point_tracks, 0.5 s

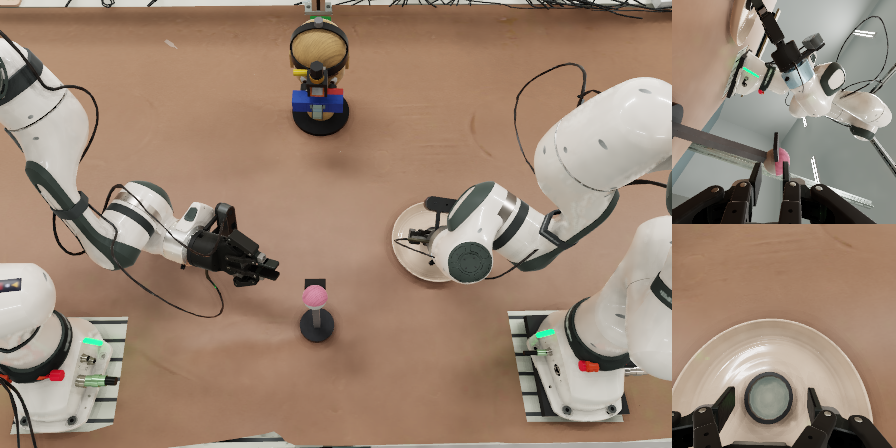R 232 28 1138, 6 -10 99, 99 14 -5, 75. L -125 90 966, 93 24 -29, 1 -79 -61, 25. Camera 1072, 1 -42 -91
0: (445.1, 243.5, 1.018)
1: (416.4, 233.1, 1.140)
2: (457.5, 238.8, 1.135)
10: (219.2, 254.0, 1.001)
11: (271.1, 261.4, 0.952)
12: (272.6, 278.1, 0.980)

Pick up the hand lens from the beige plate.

0: (443.7, 243.4, 1.024)
1: (415.1, 234.3, 1.145)
2: (455.9, 240.3, 1.141)
10: (219.2, 254.0, 1.001)
11: (271.1, 261.4, 0.953)
12: (272.6, 278.1, 0.980)
